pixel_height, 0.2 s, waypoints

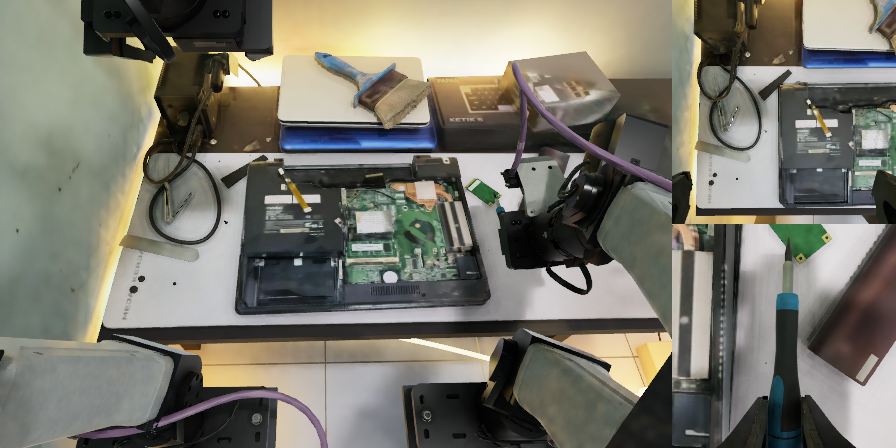R 245 505 294, -4 90 42, 99 -1 12, 16. L -117 253 347, -1 89 46, 100 0 3, 90. Camera 563, 1 84 54, 100 -1 0

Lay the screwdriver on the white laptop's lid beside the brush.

R509204119497497501484 L201048310
